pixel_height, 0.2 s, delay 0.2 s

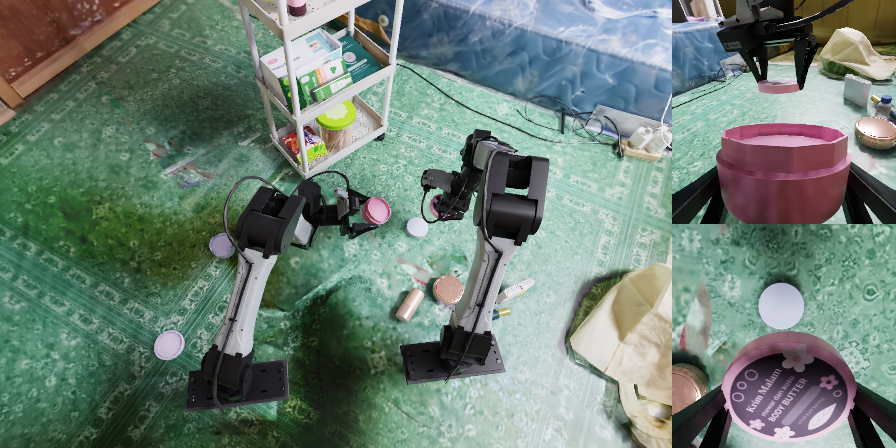R 276 916 543, -20 98 5, 34 3 94, 77. L 76 908 519, 99 10 10, 9 10 -99, 73. Camera 1070, -2 88 47, 100 2 0

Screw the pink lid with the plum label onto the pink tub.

R425207190514458514459 L372213162500500500459
